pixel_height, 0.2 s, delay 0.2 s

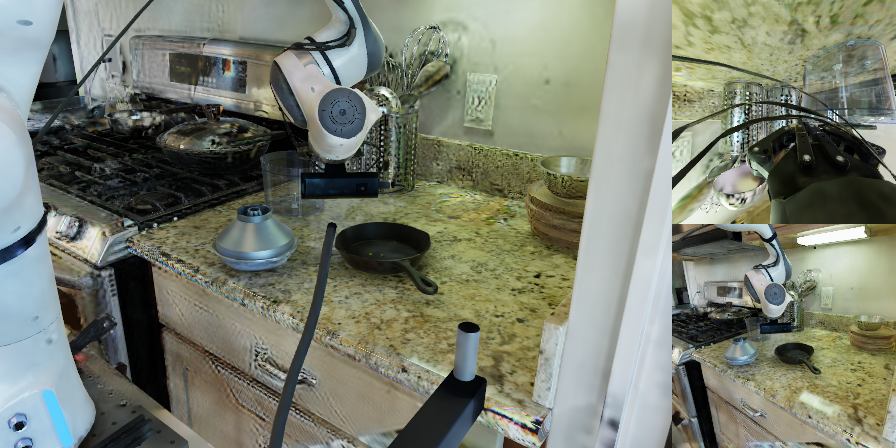R -16 307 1103, -7 44 90, -100 -1 -8, 4. Camera 415, 0 38 93, 100 0 0

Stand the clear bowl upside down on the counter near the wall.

R330139152500510514496
